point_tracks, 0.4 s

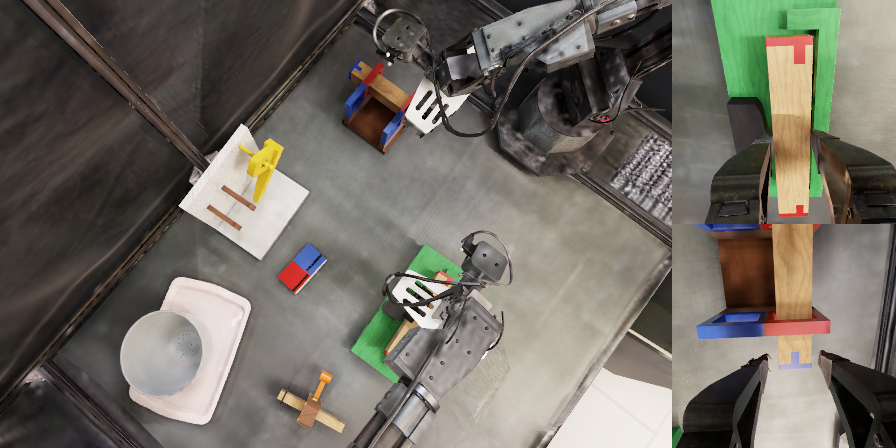R 147 -188 714, -15 7 99, 62 -77 14, 37. L 137 144 683, -3 17 99, 81 58 -8, 28. Camera 766, 0 -18 -98
0: (455.1, 82.5, 0.596)
1: (414.5, 123.4, 0.710)
2: (434.8, 98.3, 0.718)
10: (442.6, 318.1, 0.565)
11: (434.4, 323.5, 0.681)
12: (409.6, 305.4, 0.685)

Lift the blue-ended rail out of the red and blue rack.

0: (449.8, 86.1, 0.613)
1: (410.8, 125.3, 0.727)
2: (431.2, 100.7, 0.735)
10: (443.6, 320.2, 0.568)
11: (427.8, 319.9, 0.686)
12: (417.5, 312.4, 0.687)
